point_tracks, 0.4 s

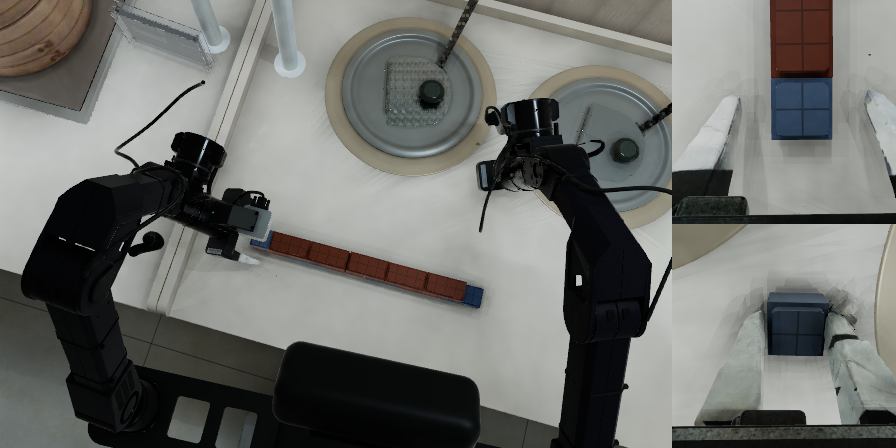R 275 -85 994, -3 -5 100, 99 -12 3, 31. L -122 24 955, 62 33 71, -26 94 -21, 70. Camera 967, 0 -22 -97
0: (522.5, 171.6, 0.874)
1: (482.8, 176.2, 0.993)
2: (512.6, 172.5, 0.994)
10: (204.1, 213.3, 0.870)
11: (253.3, 264.9, 0.946)
12: (269.3, 212.8, 0.964)

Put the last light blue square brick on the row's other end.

0: (532.7, 183.0, 0.832)
1: (491.7, 188.1, 0.951)
2: (514.2, 181.9, 0.953)
10: (195.7, 213.3, 0.826)
11: (248.5, 266.7, 0.902)
12: (265.2, 211.9, 0.920)
